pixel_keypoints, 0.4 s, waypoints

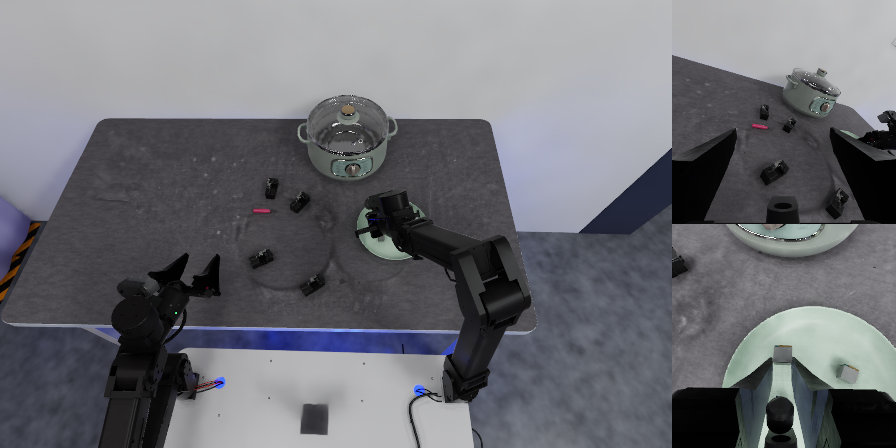R 115 -10 1022, -20 -14 97, 95 -27 16, 16. L -287 76 797, 31 -74 60, 89 0 -47, 88. Camera 926, -1 -52 -86

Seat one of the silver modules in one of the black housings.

R540520461521508465528504463
